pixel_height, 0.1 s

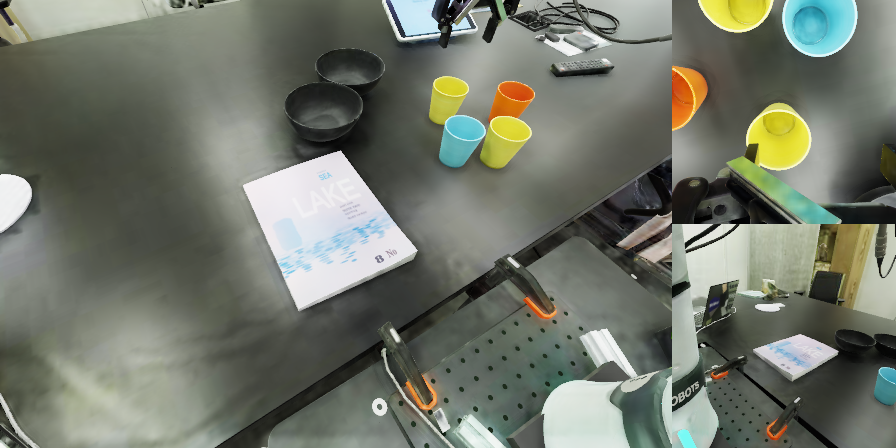R 248 290 627, 1 100 -1, -96 1 -28, 88. Camera 483, 2 81 58, 100 -3 0

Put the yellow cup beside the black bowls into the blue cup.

R464049169501499501501
